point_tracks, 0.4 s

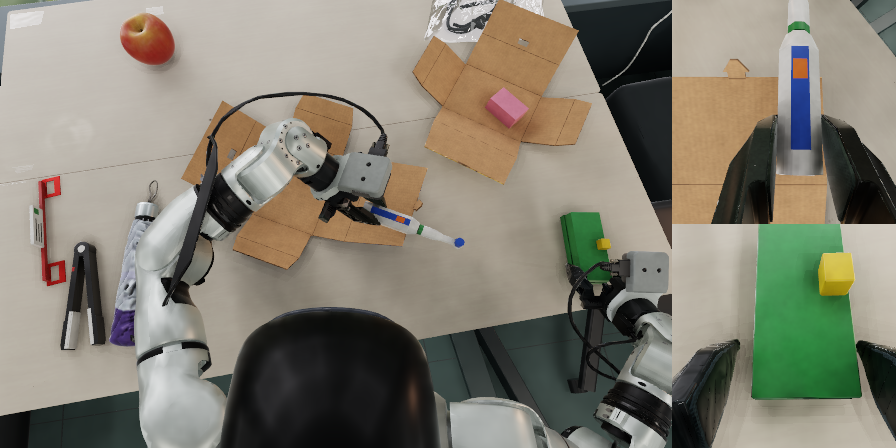R 417 74 657, 0 -48 88, 100 4 3, 67. L 59 -17 580, 70 45 56, -34 89 -29, 24. Camera 671, 0 -31 -95
0: (641.7, 319.9, 0.551)
1: (566.0, 268.4, 0.656)
2: (618.5, 270.3, 0.658)
10: (316.6, 168.4, 0.513)
11: (372.5, 225.9, 0.574)
12: (382.1, 199.0, 0.586)

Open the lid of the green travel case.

0: (670.3, 313.1, 0.520)
1: (598.9, 254.8, 0.620)
2: (633.8, 255.8, 0.621)
10: (316.7, 168.4, 0.513)
11: (374.1, 221.4, 0.576)
12: (380.5, 203.3, 0.584)
